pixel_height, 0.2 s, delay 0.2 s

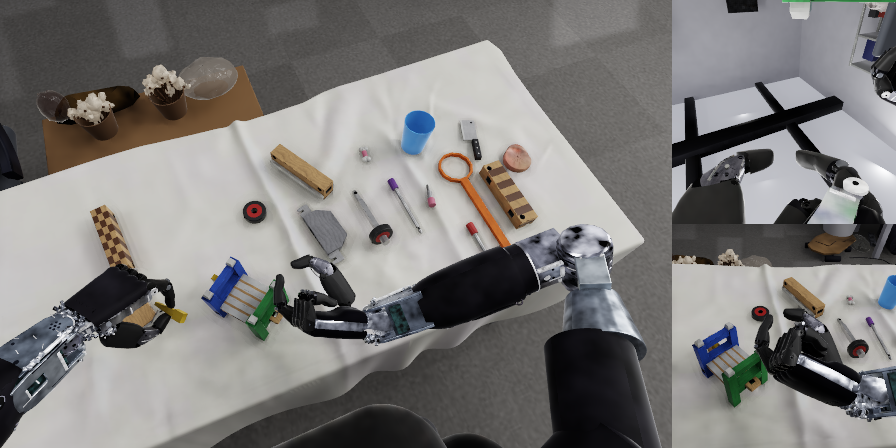R -63 569 212, -70 -33 63, -67 0 -74, 18, tips 27 22 142, 16 62 140, 2 26 75, -14 30 76, -32 34 79. L -243 636 174, 48 86 19, 35 -39 85, 9, tips -15 32 138, -5 65 134, 6 33 70, 22 35 69, 39 39 69. Camera 764, 1 89 45, 100 -1 0

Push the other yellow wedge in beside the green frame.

R283270186475482538505t500501500i500500500 L198287162526458458491t500500500
